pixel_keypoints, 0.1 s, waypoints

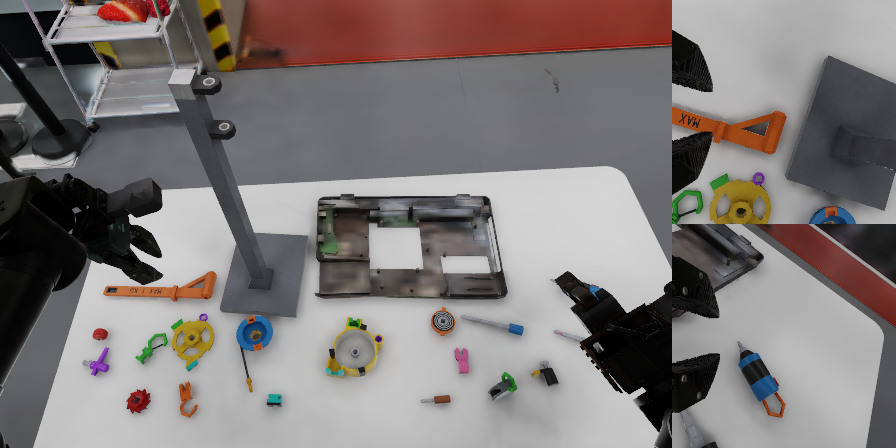R 405 117 802, 14 -18 97, 62 78 6, 35. L -339 78 883, 27 44 86, 25 83 -50, 38. Camera 845, -5 -56 -82

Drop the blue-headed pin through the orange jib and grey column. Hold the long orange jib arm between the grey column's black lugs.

R764642496724588498737625499 L286520493321585494323548492
